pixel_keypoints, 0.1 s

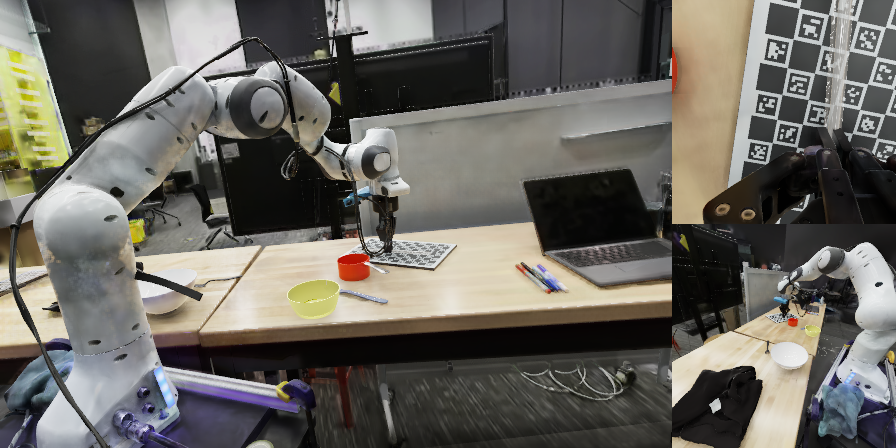R 156 71 1149, 9 96 27, 38 -28 88, 6. Camera 395, -12 -96 -25

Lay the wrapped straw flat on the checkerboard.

R551479502552542490556533509
